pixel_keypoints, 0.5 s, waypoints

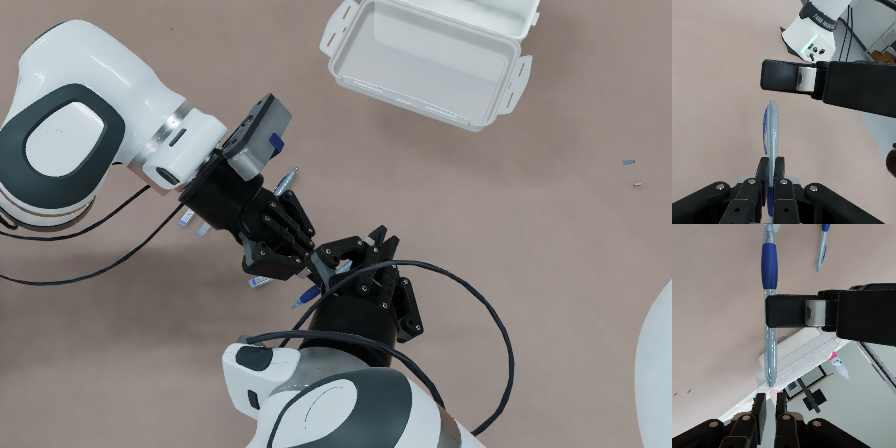R 46 20 681, 26 -60 75, -73 -64 -26, 13. L -14 54 723, 72 64 26, -19 55 -82, 8. Camera 799, 1 -43 -90

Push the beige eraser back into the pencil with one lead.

R600566476626498498604456499 L401467501484585503488565497
